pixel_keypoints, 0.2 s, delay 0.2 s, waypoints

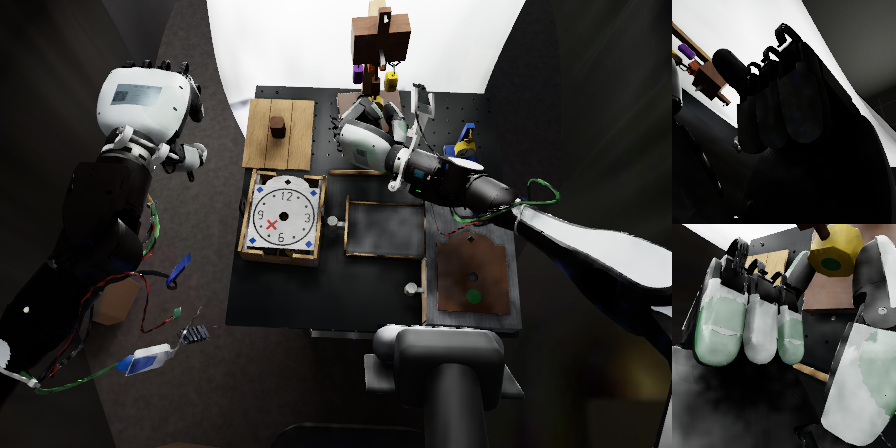R 70 -214 844, 5 -48 88, 100 8 -1, 30, tips 40 99 69, 43 46 77, 23 76 1, 39 72 -12, 53 71 -25. L -192 -126 624, 57 -3 82, -4 -100 -1, 28, tips 33 -100 75, 36 -49 83, 15 -76 10, 30 -76 -4, 44 -76 -15. Camera 784, 0 -36 -93

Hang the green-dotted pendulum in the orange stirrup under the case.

R538350505530322504541324504t500500500i500500500l500500501 L275344500359335501361393501t500502500i500500500
